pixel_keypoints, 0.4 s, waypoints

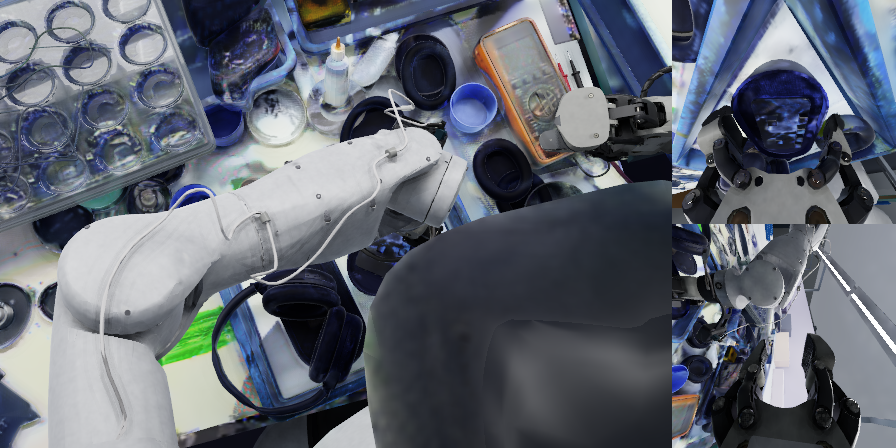R 219 -92 750, -100 6 -1, 0 -22 -98, 49. L 78 7 1020, 0 22 98, 92 38 -9, 109. Camera 1029, 0 -22 -98

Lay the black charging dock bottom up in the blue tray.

R837353500708381503729344497 L565473484605535485511478486
